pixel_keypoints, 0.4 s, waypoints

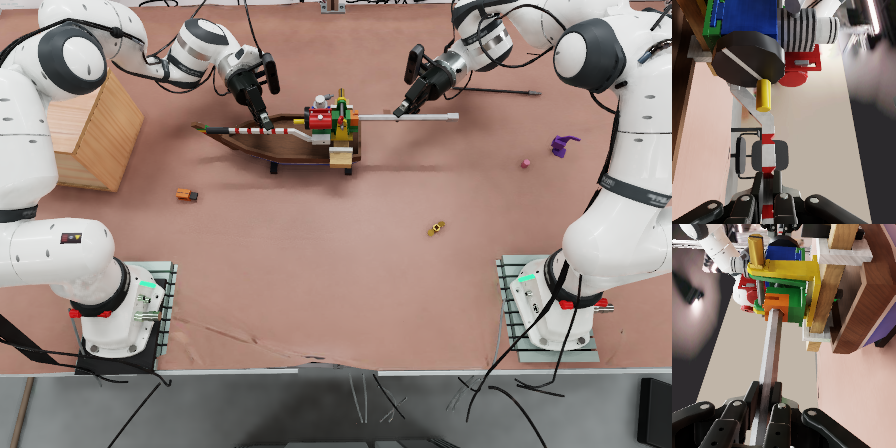R 159 -279 1039, -71 65 -26, 1 37 93, 16. L -168 -240 1011, 48 80 -34, 0 -39 -92, 12. Camera 1027, 0 -37 -93

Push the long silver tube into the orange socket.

R592298499564325485560349514 L414307500433352505434360494
